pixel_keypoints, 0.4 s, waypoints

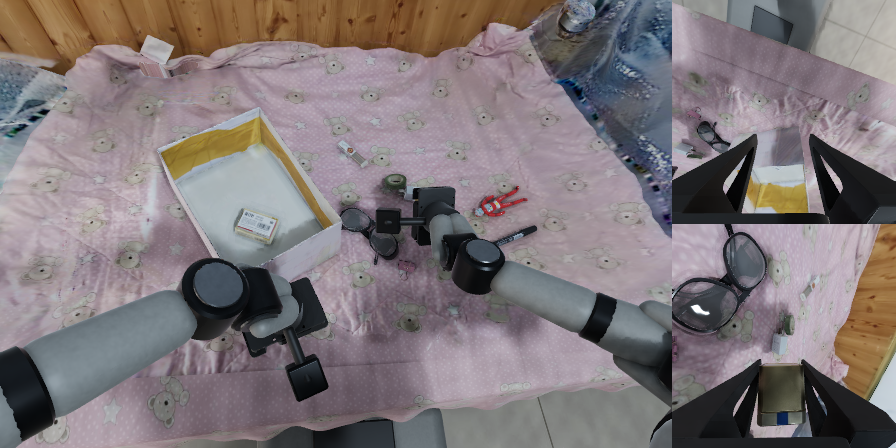R 161 -37 870, -17 -29 94, -2 -96 -29, 47. L -76 154 660, -6 44 90, -91 34 -23, 63. Camera 856, 6 -44 -90

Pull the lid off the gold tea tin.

R629532476607510477596476474 L532567530497629522549599521
